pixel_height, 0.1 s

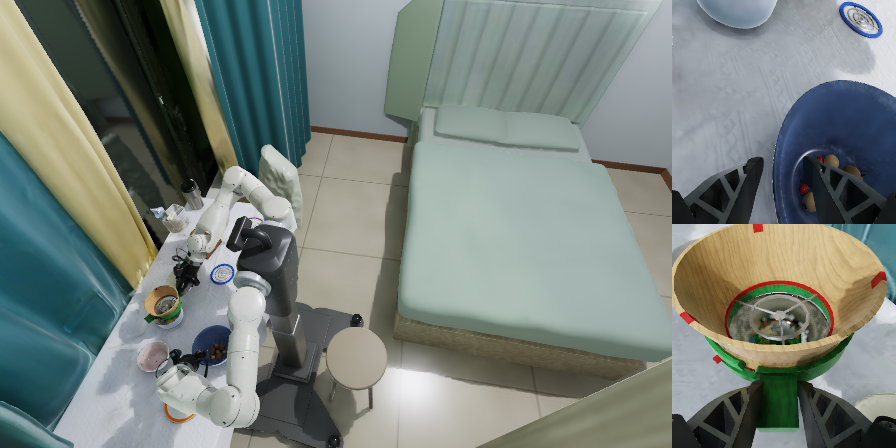R -685 1408 757, -46 70 -55, -77 0 64, 24. L -567 1448 489, -9 74 66, 82 -33 48, 29. Camera 1519, 0 78 63, 100 0 0

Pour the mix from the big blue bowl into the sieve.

R181293103500500500476 L196355072500500500501
